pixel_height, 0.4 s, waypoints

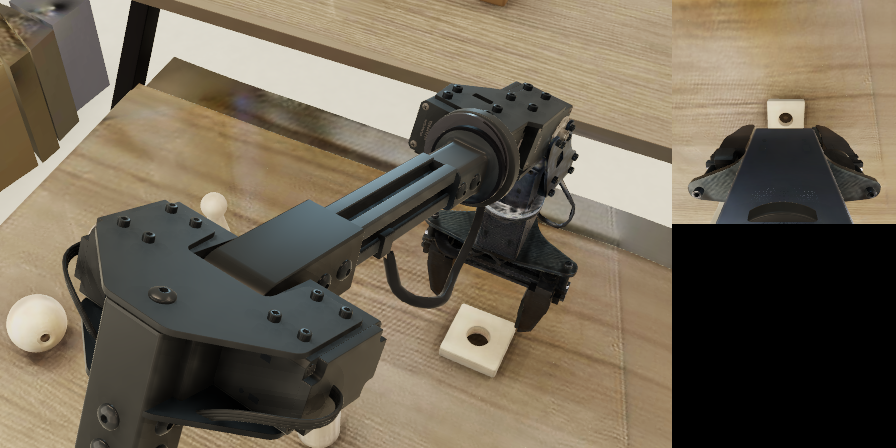R 104 510 377, -3 100 -1, 89 2 -45, 51. Camera 574, 0 76 65, 100 0 0

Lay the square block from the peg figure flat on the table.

done
